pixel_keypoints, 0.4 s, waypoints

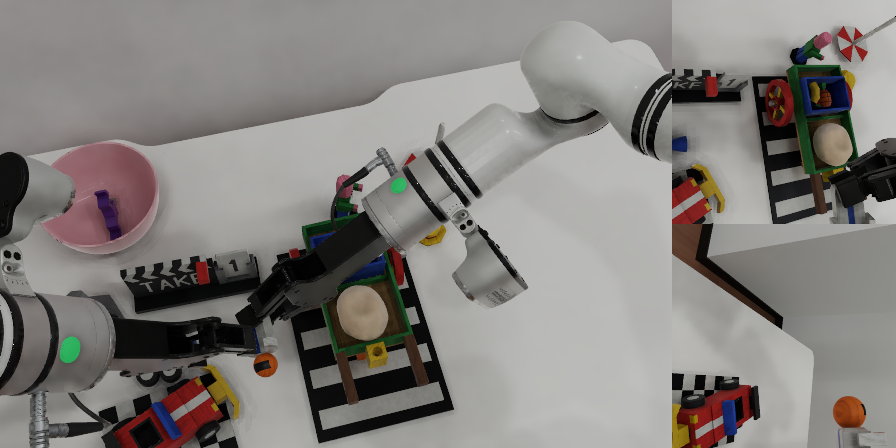R -69 82 604, -79 58 20, -37 -19 -91, 15. L -95 99 544, 46 18 87, 87 -28 -40, 43. Camera 804, 0 -46 -89

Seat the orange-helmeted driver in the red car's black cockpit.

R549584517434666507423653536 L257749533402746525338712535
